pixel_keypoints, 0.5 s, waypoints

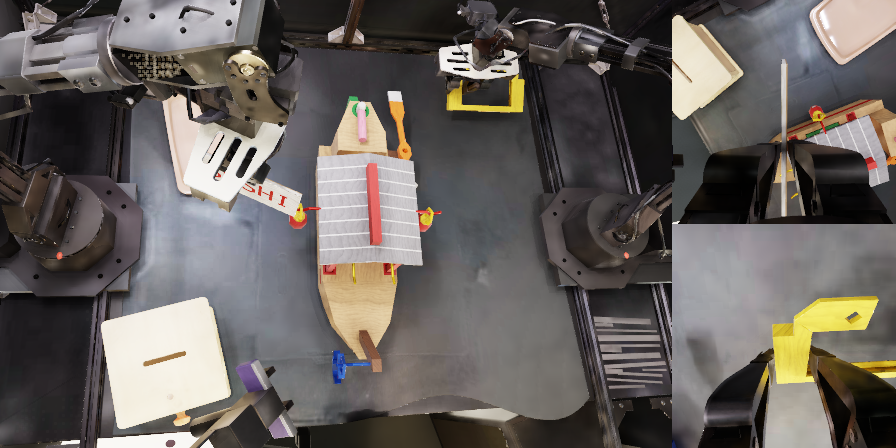R 238 -267 985, -17 17 97, 98 -1 18, 26. L -90 -53 527, -19 30 93, 36 -86 35, 3. Camera 861, 18 -31 -93

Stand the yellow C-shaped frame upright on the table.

R653300497619302498629303494 L420340499419414498412436501
